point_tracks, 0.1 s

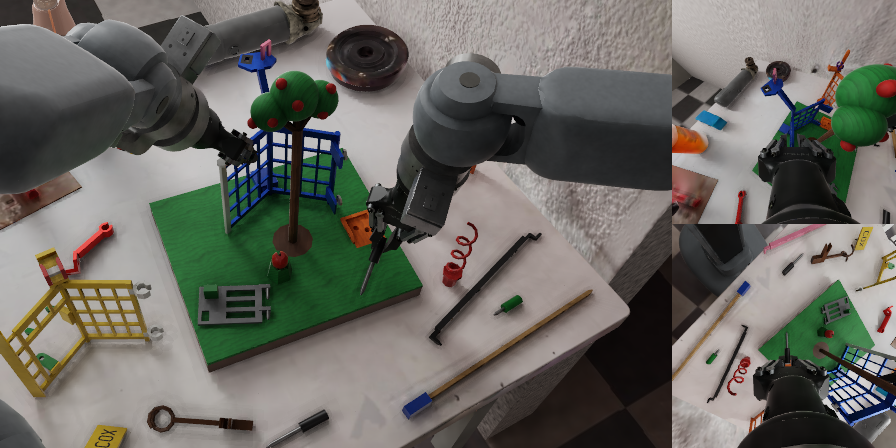R 58 30 917, -23 46 86, -93 -37 -6, 13. L -117 -93 898, 28 12 95, 81 50 -30, 24. Camera 845, 8 -58 -81
0: (408.8, 203.2, 0.814)
1: (391.0, 251.3, 0.918)
2: (368.1, 242.2, 0.916)
10: (204.1, 129.5, 0.784)
11: (259.5, 160.8, 0.892)
12: (233.1, 144.6, 0.905)

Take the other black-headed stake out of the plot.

0: (414.8, 220.4, 0.811)
1: (389.1, 273.1, 0.907)
2: (375.6, 266.0, 0.908)
10: (204.1, 129.4, 0.784)
11: (259.6, 160.9, 0.892)
12: (233.1, 144.7, 0.905)
